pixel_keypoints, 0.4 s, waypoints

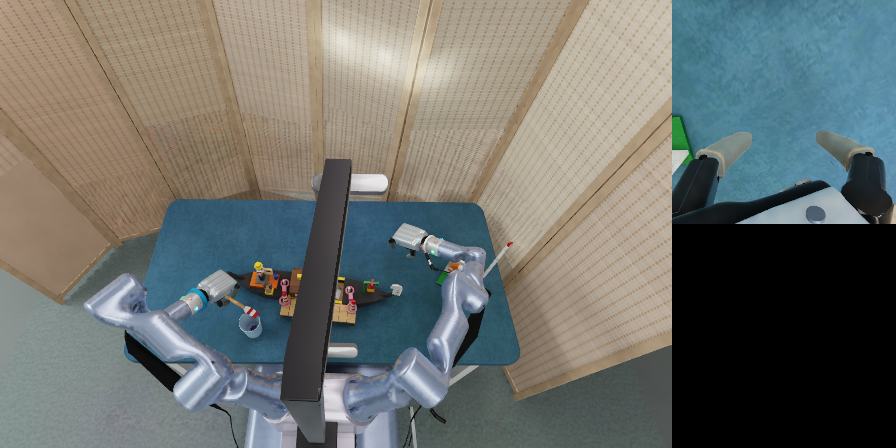R 240 100 1371, -2 55 83, -80 -51 32, 51, tips 3 64 133, 5 135 140, -7 87 84, -25 86 81, -44 91 80. L -351 251 1240, 10 61 78, 54 -70 47, 10, tips -1 76 134, 1 112 140, 11 83 87, 29 83 82, 48 89 80. Camera 1333, 2 -55 -83

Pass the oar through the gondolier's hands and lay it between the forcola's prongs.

R570515500574549499556532501t500501500 L404595490415622483410627490t500500500i500500500
